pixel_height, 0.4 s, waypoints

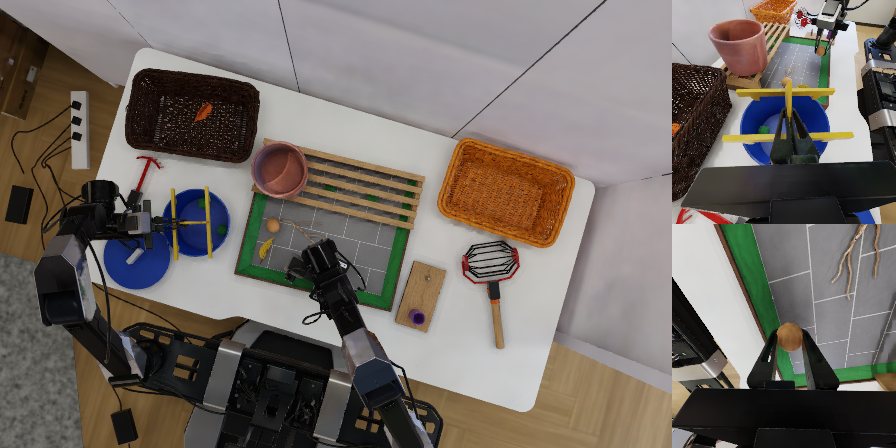R -23 1352 -77, -15 99 7, 45 1 89, 31. L -344 1272 46, 94 34 6, 6 0 -100, 4. Camera 1415, 0 100 4, 100 0 0

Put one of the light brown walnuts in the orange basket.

R325277067501499501469 L182224143500500500496
